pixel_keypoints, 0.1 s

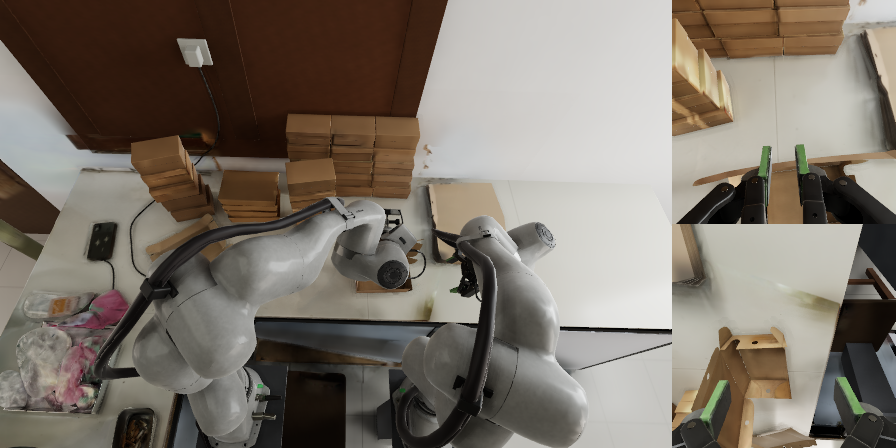R 353 162 1143, -40 40 83, -3 89 -45, 91. L 130 35 1144, 2 -22 97, 100 2 -1, 26. Camera 1235, 2 -51 -86

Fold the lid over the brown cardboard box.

R642560498612554498616605497 L547523514550509514532509513
